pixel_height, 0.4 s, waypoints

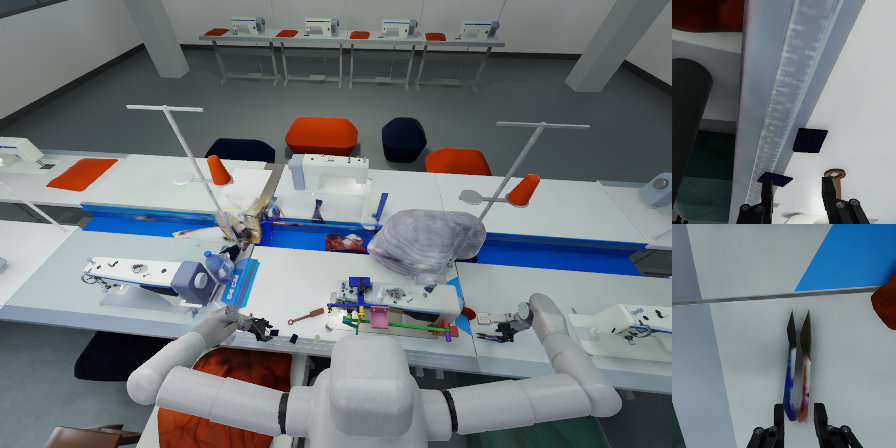R 695 1141 328, 0 100 0, 15 0 99, 25. L -299 1146 340, 46 89 4, -15 3 99, 40. Camera 1210, 0 77 64, 100 1 0

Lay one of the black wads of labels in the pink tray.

R500334070500500500501 L267328069502518515501
